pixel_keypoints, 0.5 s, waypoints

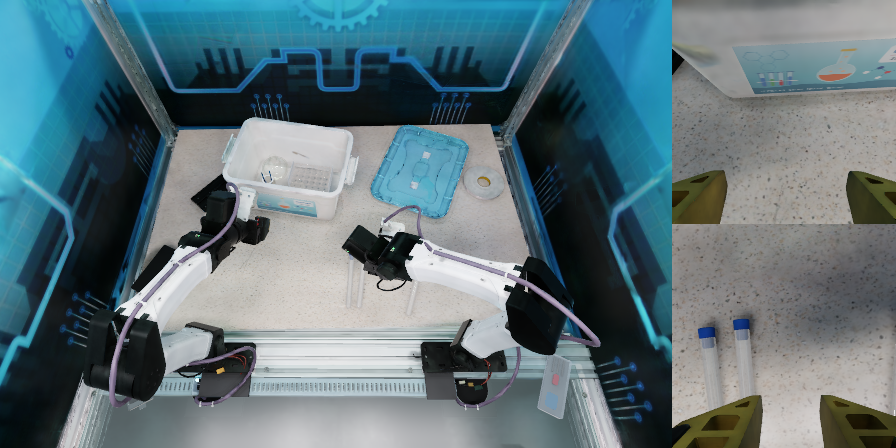R 119 94 931, 7 5 100, 98 20 -8, 26. L -221 -9 960, 17 -24 96, 97 20 -12, 58. Camera 959, 0 -50 -87

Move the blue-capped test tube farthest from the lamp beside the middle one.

R530564503520559501534562504 L396512500429499501403490500
